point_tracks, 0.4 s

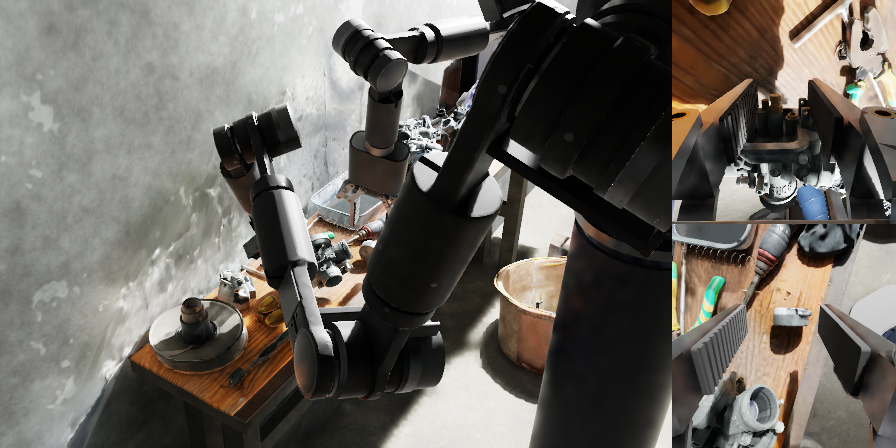R 59 0 1265, -3 60 80, 93 31 -20, 51. L -62 76 1226, 22 52 83, -37 -74 56, 37. Camera 774, 0 -84 -55
0: (376.2, 177.4, 1.170)
1: (351.3, 217.4, 1.272)
2: (391.0, 230.5, 1.258)
10: (276.6, 233.2, 1.127)
11: (292.0, 257.3, 1.242)
12: (304.0, 284.0, 1.210)

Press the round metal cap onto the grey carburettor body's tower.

0: (375.2, 184.7, 1.174)
1: (350.2, 223.4, 1.277)
2: (390.5, 237.1, 1.263)
10: (276.5, 233.3, 1.127)
11: (295.7, 265.9, 1.231)
12: (299.9, 275.3, 1.220)
